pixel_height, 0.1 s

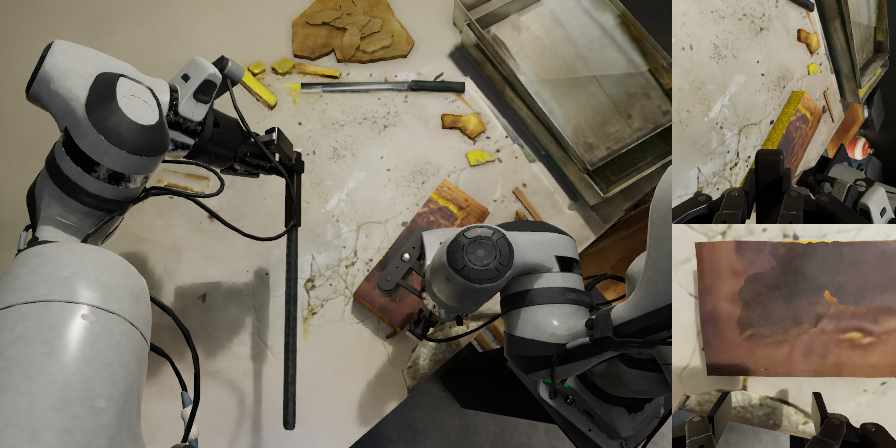R 168 883 123, 2 100 -3, 63 1 77, 70. L -69 704 316, 70 71 -1, 71 -70 1, 25. Camera 943, 0 95 31, 100 0 0

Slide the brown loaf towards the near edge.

R429310029499501498499 L291169239500500500475
